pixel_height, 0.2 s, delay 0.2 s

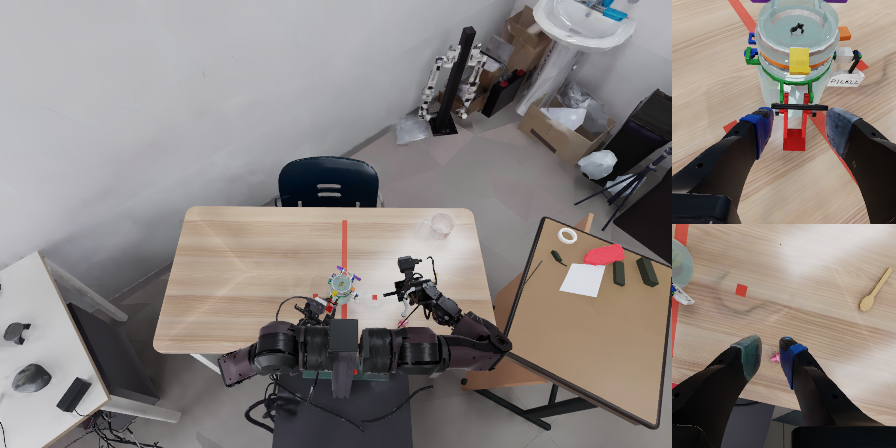R 219 1152 449, -9 91 41, 97 -1 23, 12. L -21 1241 426, 48 44 76, 85 -2 -53, 38. Camera 1337, 0 86 51, 100 0 0

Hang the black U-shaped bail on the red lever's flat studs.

R403288185 L329302109482501511462
